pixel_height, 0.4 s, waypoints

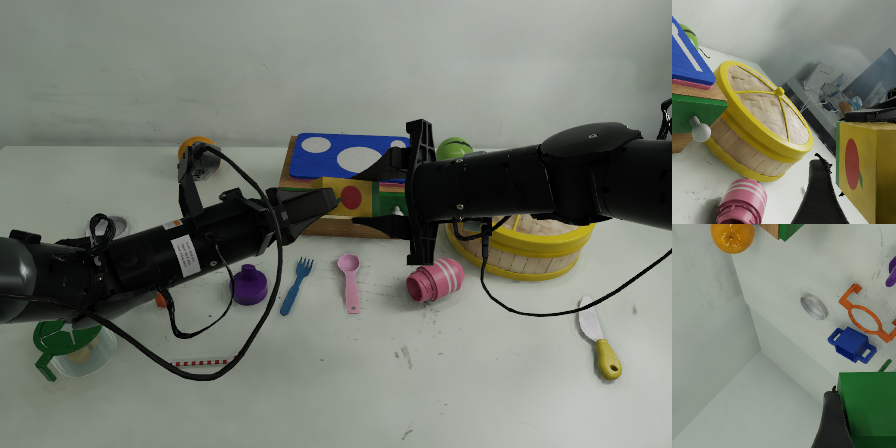R 36 308 378, -74 50 46, -1 67 -74, 40. L -21 300 363, 83 6 55, 44 -67 -60, 49. Camera 520, 1 67 74, 100 -1 0

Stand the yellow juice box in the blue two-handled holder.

R365200212500500500497 L320199224501500500501
